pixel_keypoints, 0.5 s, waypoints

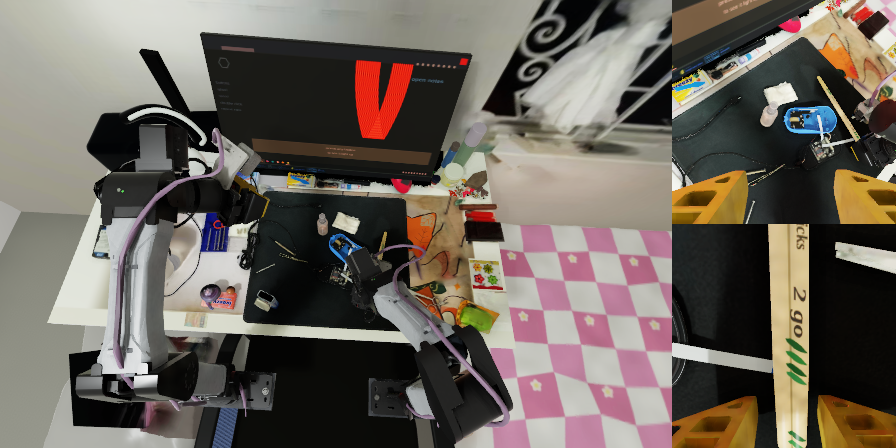R 90 201 885, 2 29 96, 96 26 -10, 29. L -152 -53 634, 61 -6 79, 69 53 -49, 42. Camera 901, 2 -41 -91

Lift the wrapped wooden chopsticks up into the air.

R537607503525610502540615503 L366456506434472501414446507
